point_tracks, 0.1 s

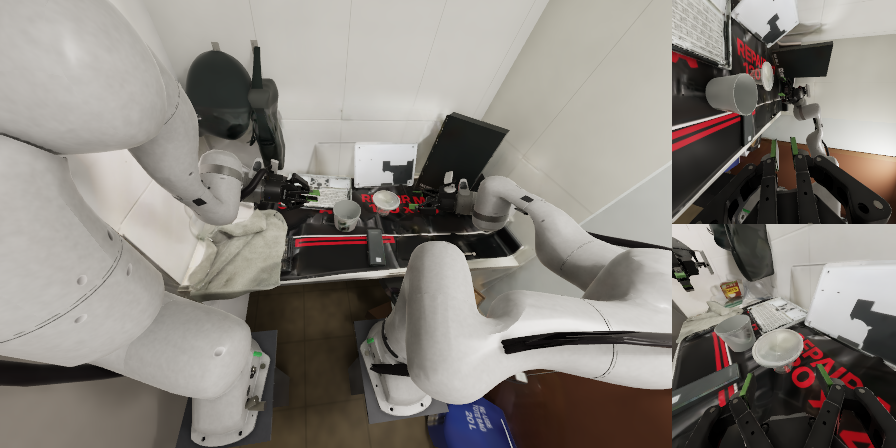R 315 -102 901, -89 -11 44, 41 -64 65, 88. L -69 -93 709, 93 7 37, 31 -71 -63, 22. Camera 719, 5 -64 -77
0: (442.0, 201.6, 0.848)
1: (408.1, 207.3, 0.866)
2: (412.6, 192.9, 0.937)
10: (278.0, 191.2, 0.664)
11: (316.7, 190.8, 0.696)
12: (313.6, 200.8, 0.722)

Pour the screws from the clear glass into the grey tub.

0: (440.1, 203.5, 0.866)
1: (407.5, 209.7, 0.877)
2: (410.6, 194.3, 0.947)
10: (279.4, 193.8, 0.671)
11: (317.6, 190.1, 0.696)
12: (315.5, 200.0, 0.725)
